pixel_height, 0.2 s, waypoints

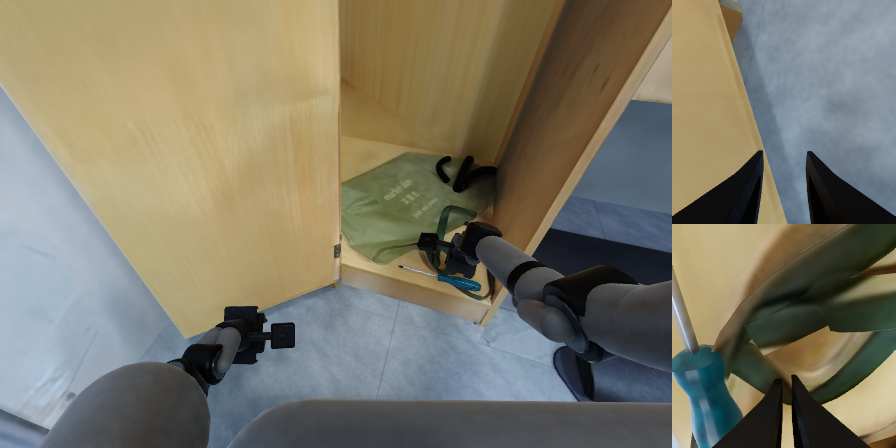R 301 700 525, 4 97 23, 39 -23 89, 5. L -163 647 335, 25 80 55, 2 56 -83, 27. Base. Camera 814, -1 71 70, 100 1 0

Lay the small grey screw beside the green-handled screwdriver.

R454267117501499500495 L262329167500500500502 B500500500
